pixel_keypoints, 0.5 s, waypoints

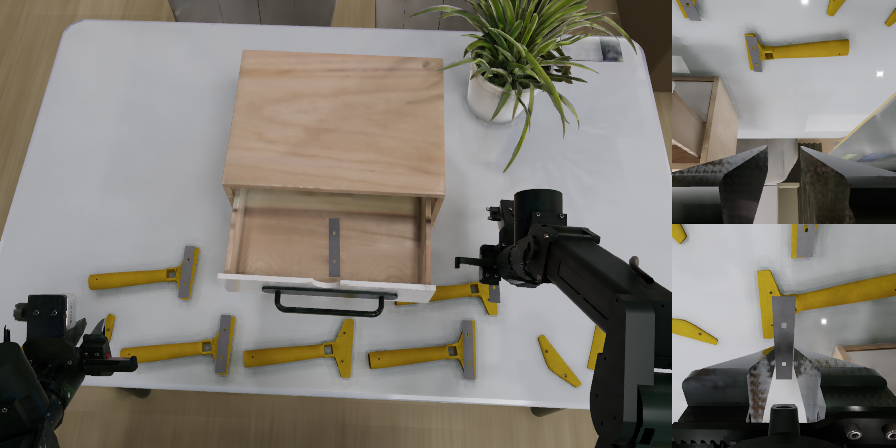R 262 78 906, -5 18 98, -100 -9 -3, 17. L -328 139 740, 1 -42 91, -100 -2 0, 24. Camera 969, -1 -39 -92

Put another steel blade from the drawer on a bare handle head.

R682577578660587568648585568 L215747500243654500272655500
